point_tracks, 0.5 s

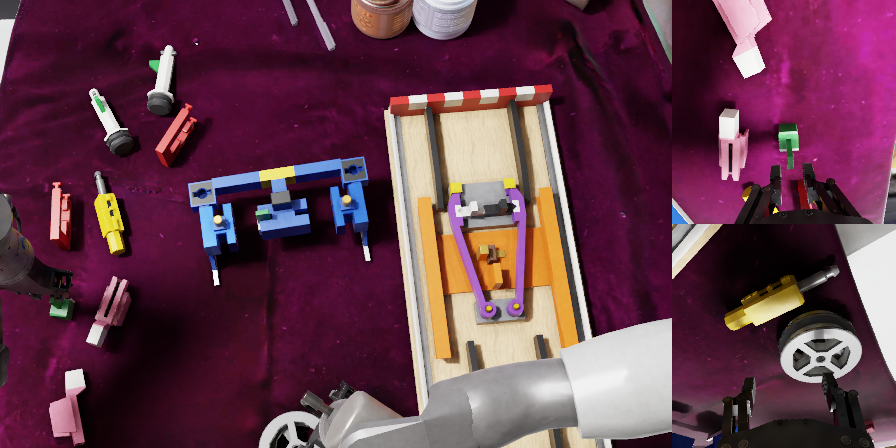R -16 230 1016, -21 18 96, -52 81 -27, 63. L -348 83 1070, 0 32 95, -99 -9 4, 21. Camera 1113, 0 -32 -95
0: (345.8, 429.3, 0.901)
1: (341.2, 393.2, 1.027)
2: (302.9, 456.3, 1.005)
10: (13.3, 265.4, 0.956)
11: (31.2, 291.0, 1.071)
12: (64.7, 294.3, 1.069)

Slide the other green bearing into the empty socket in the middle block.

0: (345.8, 429.3, 0.901)
1: (341.3, 393.0, 1.027)
2: (302.8, 456.5, 1.005)
10: (18.6, 269.4, 0.972)
11: (35.5, 294.0, 1.087)
12: (68.6, 297.3, 1.086)
